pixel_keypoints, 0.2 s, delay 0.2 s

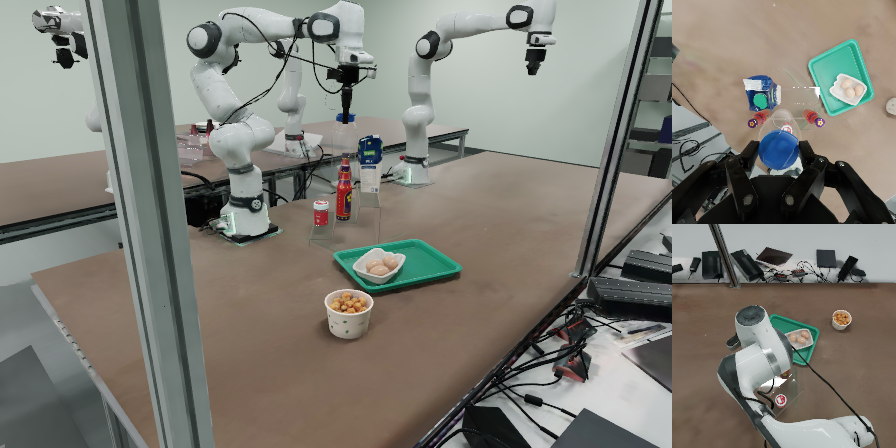R 33 -353 1502, -4 93 38, -4 37 -93, 62. Camera 614, 1 -93 -36

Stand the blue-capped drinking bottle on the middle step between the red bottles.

R511322513511373499511377524
